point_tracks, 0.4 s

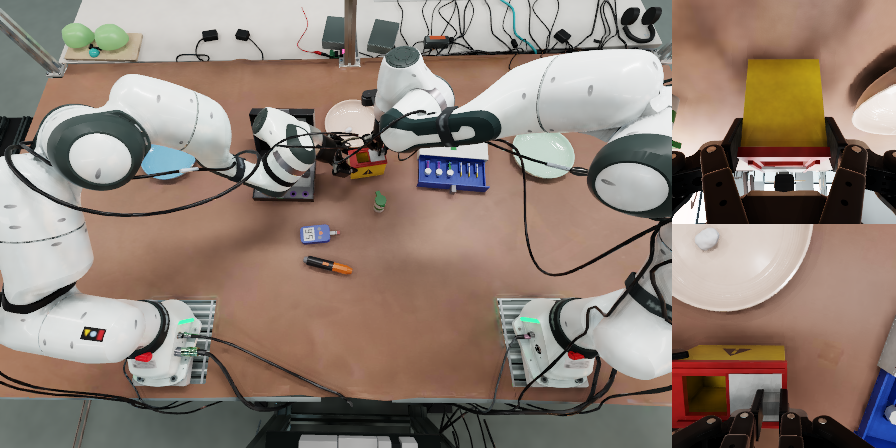R 144 -228 961, 3 32 95, 99 -15 2, 16. L 53 -201 994, 68 13 72, -16 -93 32, 65. Camera 940, -3 -32 -95
0: (387.2, 127.4, 0.848)
1: (376.4, 152.0, 0.961)
2: (387.9, 150.2, 0.962)
10: (326.5, 150.5, 0.908)
11: (350.3, 150.6, 1.008)
12: (354.9, 173.4, 0.981)

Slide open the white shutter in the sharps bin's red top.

0: (388.8, 126.8, 0.848)
1: (380.3, 151.2, 0.961)
2: (386.6, 150.2, 0.962)
10: (326.9, 150.8, 0.909)
11: (350.0, 148.1, 1.012)
12: (355.8, 176.7, 0.978)
